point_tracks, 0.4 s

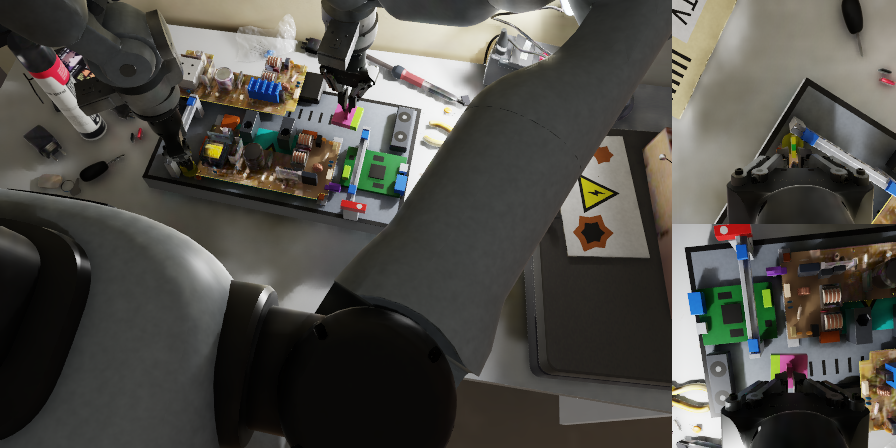R 21 -203 900, 0 39 92, -95 -30 12, 7. L -260 -106 895, 0 39 92, -33 -87 37, 11. Camera 865, 0 -40 -92
0: (349.6, 63.4, 0.790)
1: (354.9, 111.5, 0.899)
2: (340.5, 107.5, 0.902)
10: (167.5, 125.0, 0.785)
11: (186.5, 156.7, 0.901)
12: (190.4, 171.4, 0.890)

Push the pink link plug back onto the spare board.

0: (345.2, 86.5, 0.764)
1: (349.4, 132.4, 0.874)
2: (338.1, 130.2, 0.876)
10: (167.7, 125.1, 0.785)
11: (186.6, 156.7, 0.901)
12: (190.5, 171.5, 0.890)
